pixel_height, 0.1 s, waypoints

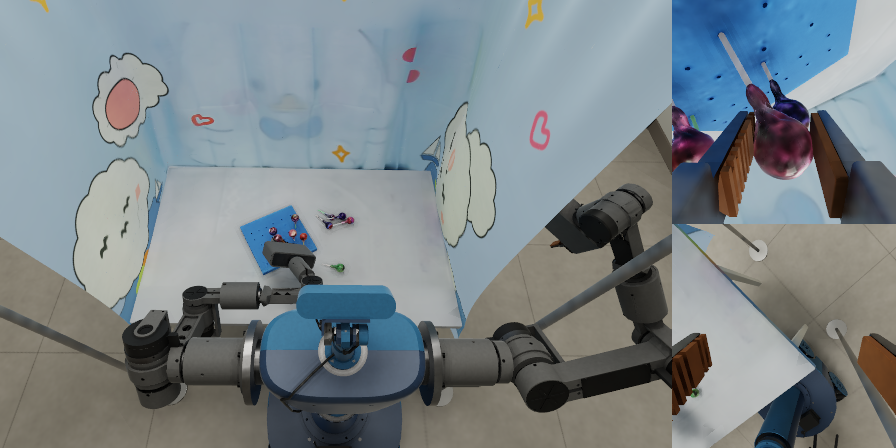R 520 847 475, -1 95 30, 71 22 -67, 68. L -165 1145 602, -41 56 72, -87 -47 -14, 25. Camera 1229, 2 86 50, 100 -2 0

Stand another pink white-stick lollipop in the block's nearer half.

R543233382 L278242083500500500486
